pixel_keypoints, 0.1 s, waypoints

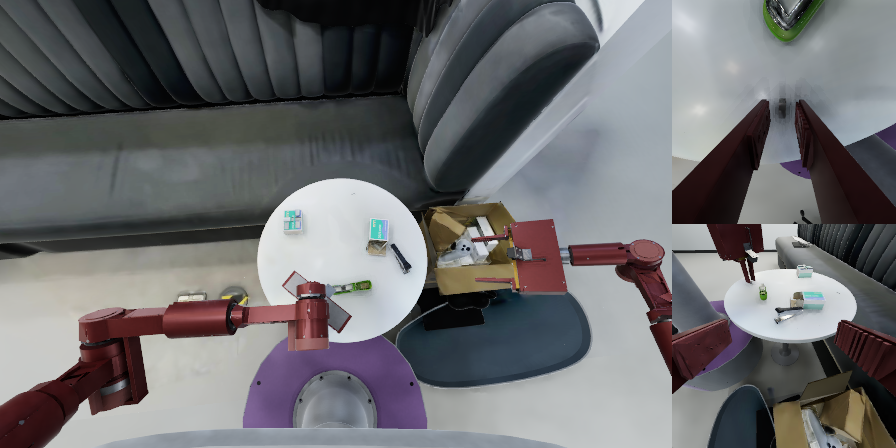R 352 87 715, -88 10 47, 8 -93 36, 92. L -43 223 772, 0 37 93, 79 57 -22, 20. Base. Head 0 69. Camera 824, 0 -36 -93

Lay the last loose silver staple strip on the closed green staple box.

R700549499644587501640521500 L481617505489630505479619503 B500500500 E500499
